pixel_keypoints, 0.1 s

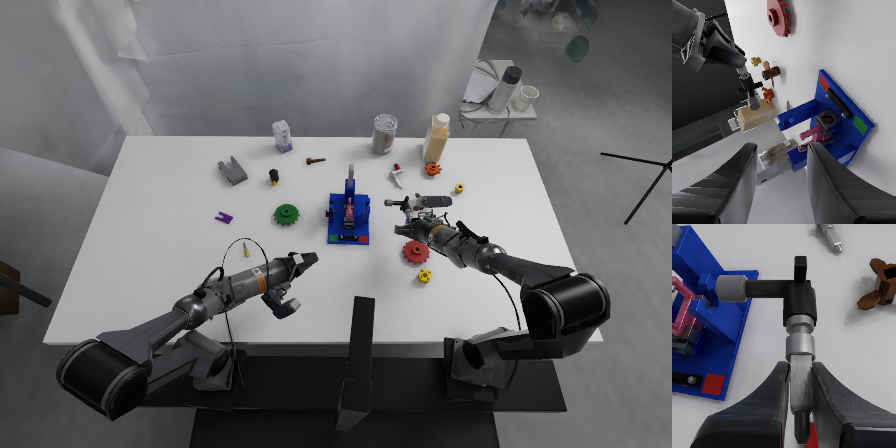R 203 -2 966, -27 -23 93, 96 1 28, 12. L -64 88 851, 75 -24 61, -50 40 77, 27. Camera 927, 2 -52 -85

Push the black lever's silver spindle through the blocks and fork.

R593526503562510501569508498 L434589523474576521482572529
